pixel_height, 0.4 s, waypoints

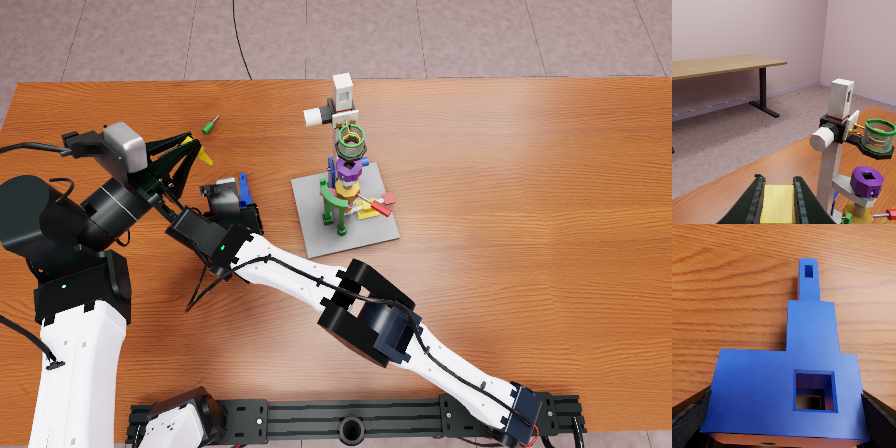R -203 761 337, -8 66 75, 98 -7 16, 60. L -189 436 287, 64 0 77, 77 -1 -64, 14. Camera 795, 1 93 38, 100 -1 0

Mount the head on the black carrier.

R262225074494500489459 L189145359500500500486
